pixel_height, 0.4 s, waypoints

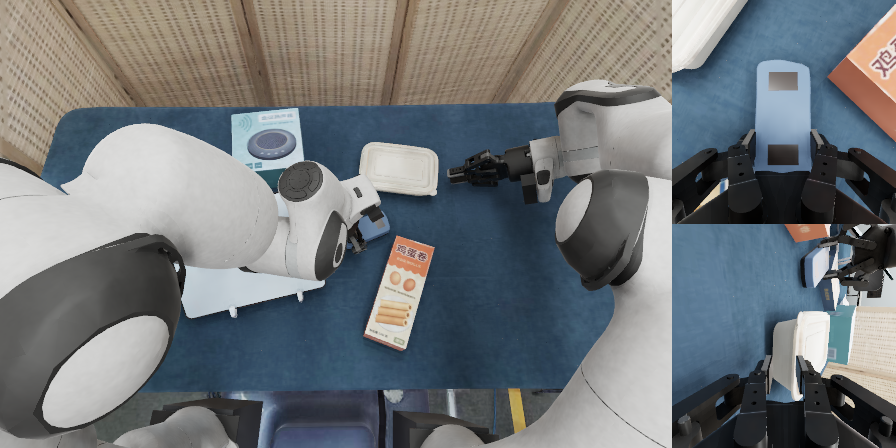R 284 771 442, -88 47 5, -47 -88 3, 24. L 43 794 309, 29 95 12, 42 -1 -91, 49. Camera 826, 0 92 38, 100 0 0

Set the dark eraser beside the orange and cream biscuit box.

R457176055500500500501 L362227031502502497518
